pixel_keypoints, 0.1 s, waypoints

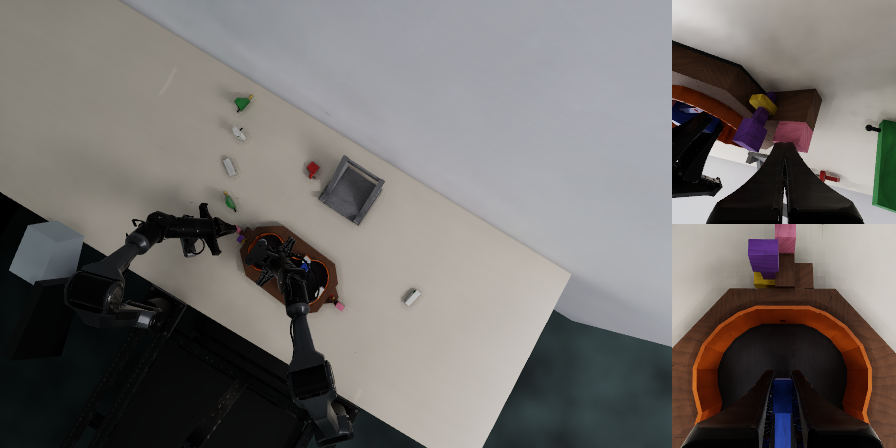R -201 90 1271, -40 -23 89, 60 -80 6, 12. L -309 17 1254, 70 4 72, -36 -84 40, 0. Camera 1314, -1 -8 -100

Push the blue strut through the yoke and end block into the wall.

R446565500432549500436541500 L360507512395506515397515515
